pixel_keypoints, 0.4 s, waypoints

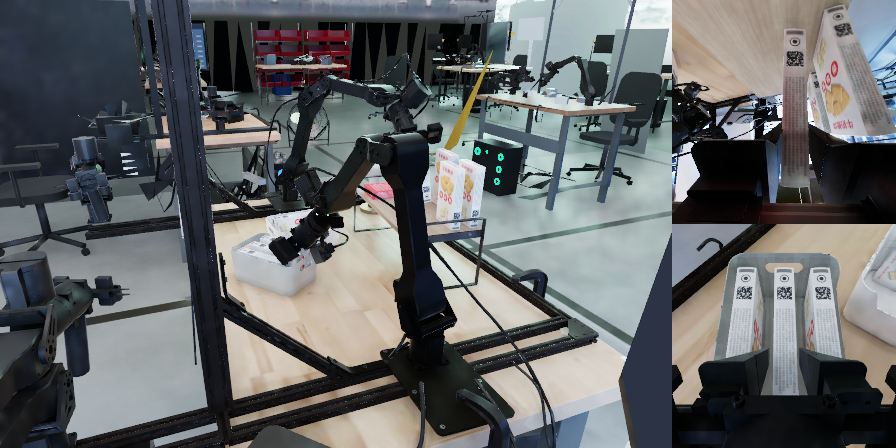R -128 76 1123, -58 55 60, 51 -33 79, 32. L 216 -178 1194, 20 81 -55, 98 -20 6, 22. Camera 572, 0 -93 -38

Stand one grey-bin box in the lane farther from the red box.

R475511503445554508453546498 L575368508595413509584413504
